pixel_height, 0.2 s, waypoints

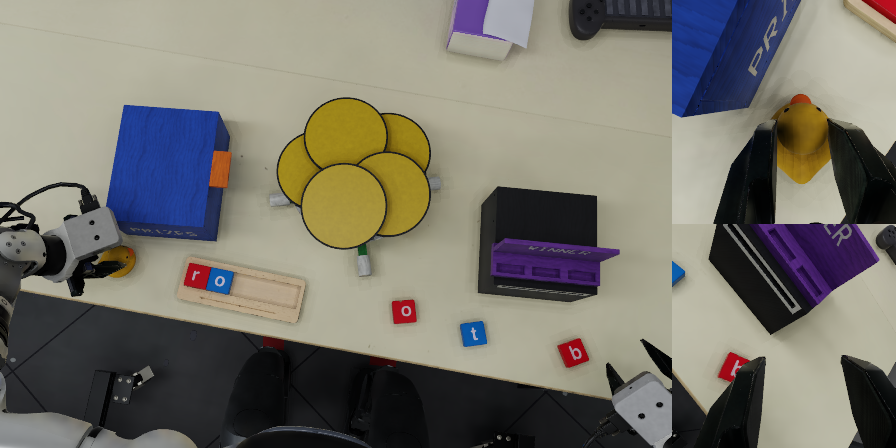R 336 696 11, -16 62 77, 67 -51 55, 43. L -304 807 153, 42 89 17, 39 0 -92, 28. Camera 846, 0 97 24, 100 0 0

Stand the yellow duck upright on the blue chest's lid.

R631360150500500500501 L109250077495500504489
